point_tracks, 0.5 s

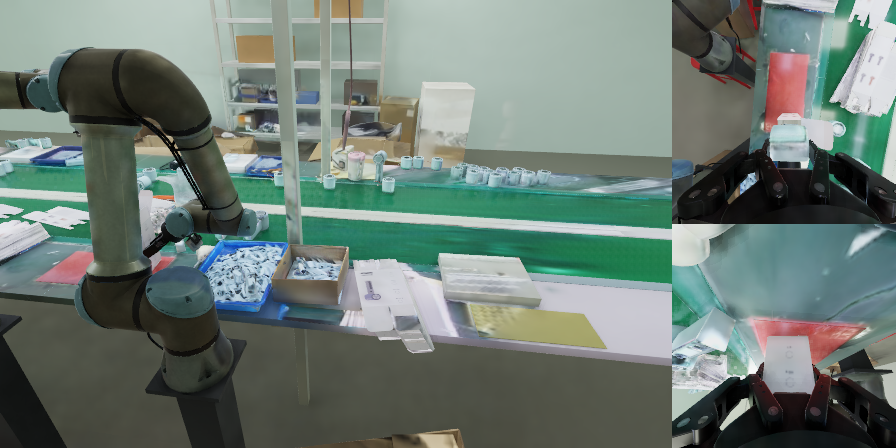R -598 84 1149, -81 50 31, -5 47 -88, 69. L -611 -113 1045, -1 92 40, 4 -40 92, 61. Camera 678, 0 -88 -47
0: (172.1, 231.7, 1.111)
1: (153.7, 243.1, 1.188)
2: (139.4, 258.3, 1.109)
10: (113.8, 142.7, 0.997)
11: (131.2, 180.7, 1.082)
12: (115.0, 189.1, 1.008)

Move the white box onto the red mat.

0: (172.2, 231.7, 1.111)
1: (152.1, 244.8, 1.179)
2: (141.2, 256.4, 1.119)
10: (116.9, 153.6, 1.012)
11: (131.9, 191.4, 1.087)
12: (120.2, 198.0, 1.032)
